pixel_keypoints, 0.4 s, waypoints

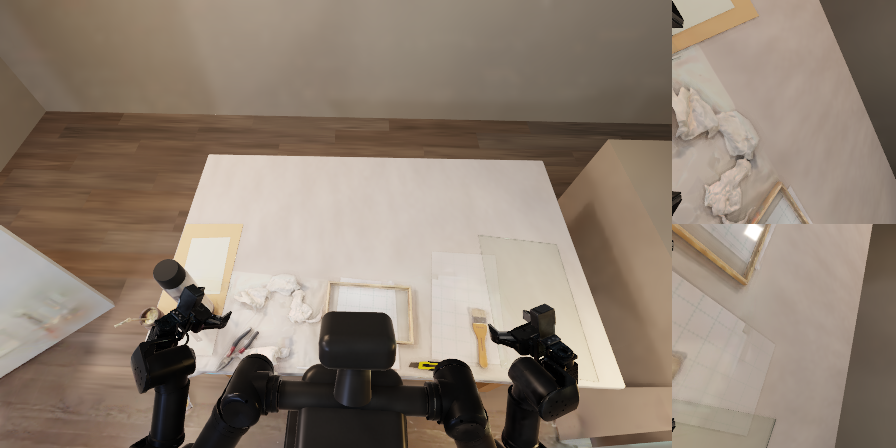R 480 271 1027, -26 -31 92, 94 -29 17, 107. L -351 231 1079, 43 -23 87, 78 59 -23, 107. Camera 1270, -1 -55 -83

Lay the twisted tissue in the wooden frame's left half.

L381620555417641546406584549
